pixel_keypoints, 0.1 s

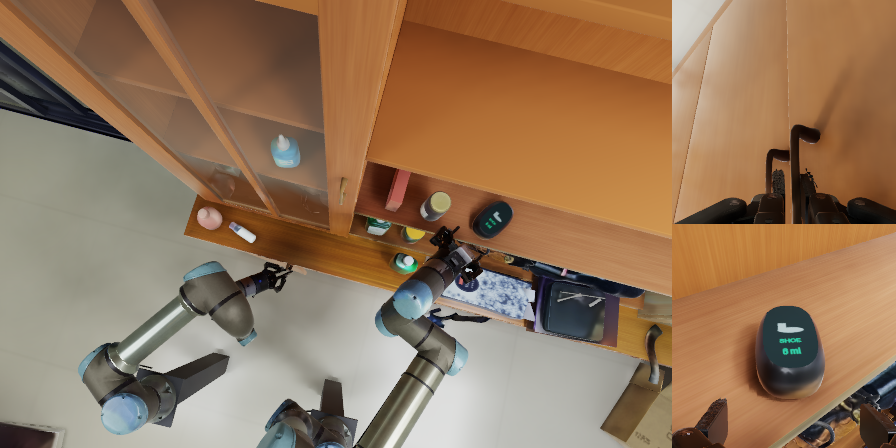R 348 50 1102, 63 -38 68, 62 77 -14, 87. L -198 193 1720, 75 -27 60, -44 -88 16, 12. Camera 1919, 0 -18 -98

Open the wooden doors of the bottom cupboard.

R611558500616503501645554500 L422593498448578497450584498
